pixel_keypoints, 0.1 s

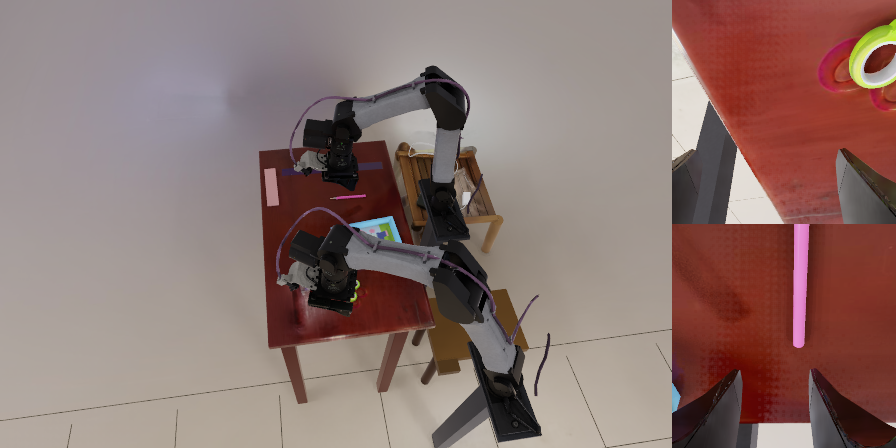R 39 -116 1290, -7 58 81, -10 -81 58, 29. L 24 189 1077, -6 58 81, 15 -80 59, 56. Camera 1076, 0 -57 -82

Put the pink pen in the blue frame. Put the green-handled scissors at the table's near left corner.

R516404518514454520513438515 L507569534507585529503622535
